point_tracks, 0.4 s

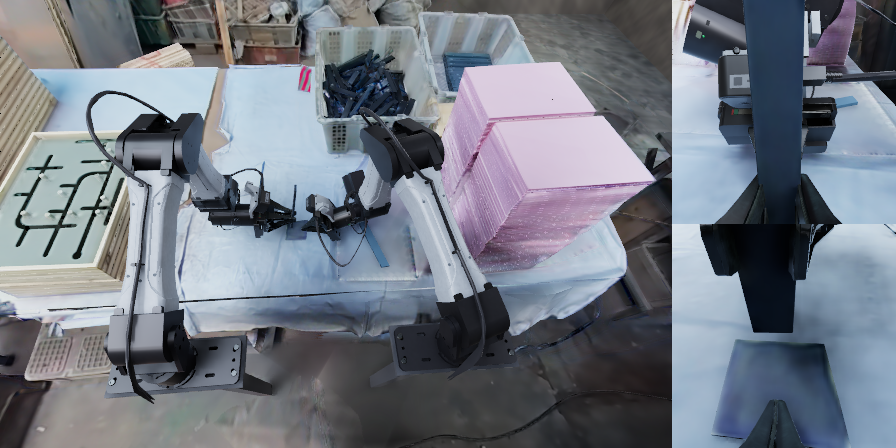R -82 12 865, -91 28 31, -9 -85 51, 0. L -117 -21 803, 99 2 15, 6 86 -51, 17. Camera 768, 4 -51 -86
0: (346.0, 215.7, 0.828)
1: (306.7, 231.4, 0.860)
2: (306.3, 225.2, 0.870)
10: (242.8, 214.9, 0.785)
11: (290.7, 222.1, 0.793)
12: (290.9, 210.0, 0.812)

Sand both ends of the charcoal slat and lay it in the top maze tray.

0: (347.6, 218.6, 0.835)
1: (309.8, 234.2, 0.875)
2: (309.7, 228.1, 0.885)
10: (247.3, 217.6, 0.803)
11: (293.9, 222.6, 0.814)
12: (294.2, 216.2, 0.825)
